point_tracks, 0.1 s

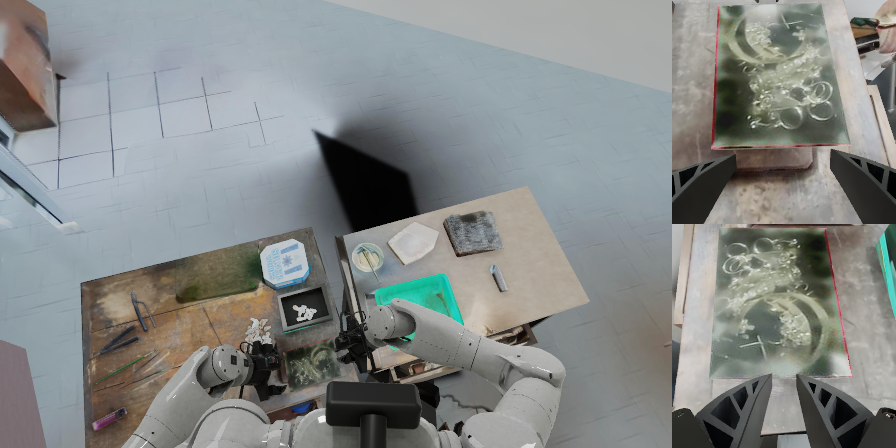R 18 361 1192, -50 52 69, -23 -85 47, 19. L -152 405 1165, 47 33 82, 22 85 -47, 79. Camera 1241, 2 -48 -88
0: (365.9, 339.1, 1.109)
1: (344.0, 360.3, 1.183)
2: (340.6, 346.3, 1.201)
10: (252.7, 370.4, 1.067)
11: (283.4, 391.3, 1.142)
12: (277.5, 354.3, 1.188)

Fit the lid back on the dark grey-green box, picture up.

0: (364.4, 341.0, 1.116)
1: (342.4, 360.6, 1.192)
2: (339.7, 349.3, 1.206)
10: (254.6, 370.5, 1.074)
11: (285.0, 391.0, 1.150)
12: (279.0, 354.6, 1.196)
